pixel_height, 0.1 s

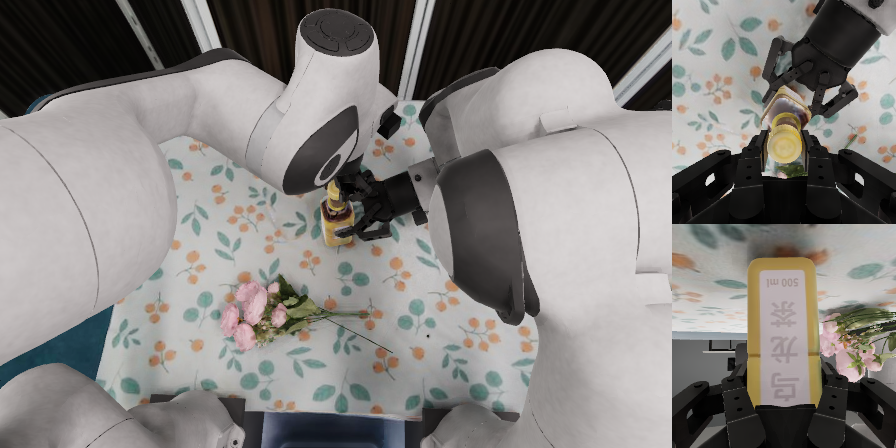R 2 763 307, -91 34 -22, 24 1 -97, 52. L -2 628 306, -1 100 0, 73 0 -69, 28. Camera 859, 0 93 36, 100 1 0

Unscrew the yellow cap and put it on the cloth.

R339218096500500500460 L337187233500500499472
